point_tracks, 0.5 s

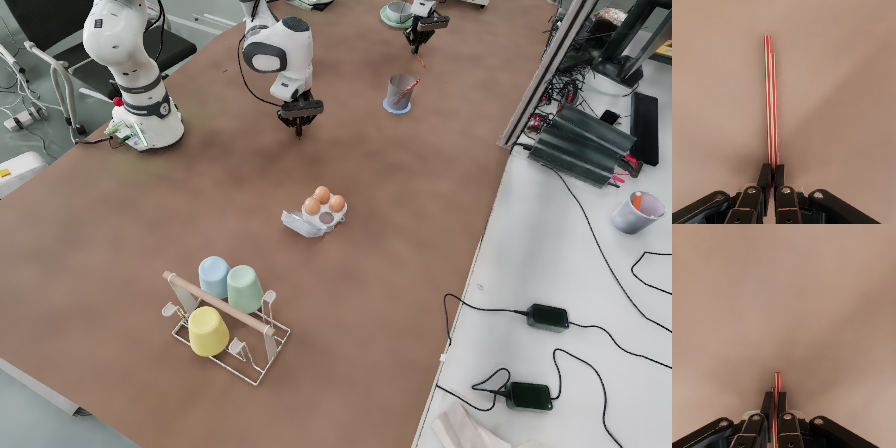R -122 -301 1254, -6 58 82, -96 19 -20, 8. L 320 -705 1572, -6 57 82, -94 25 -24, 8. Camera 871, 6 -57 -82
0: (297.6, 100.1, 1.156)
1: (302.6, 130.5, 1.257)
2: (294.2, 131.7, 1.251)
10: (422.0, 20.7, 1.474)
11: (411.8, 50.8, 1.569)
12: (417.8, 49.8, 1.575)

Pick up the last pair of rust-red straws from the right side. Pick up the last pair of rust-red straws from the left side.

0: (299.0, 90.2, 1.134)
1: (303.7, 122.0, 1.235)
2: (295.2, 123.1, 1.229)
10: (419.6, 11.4, 1.439)
11: (409.0, 42.7, 1.534)
12: (415.2, 41.9, 1.541)
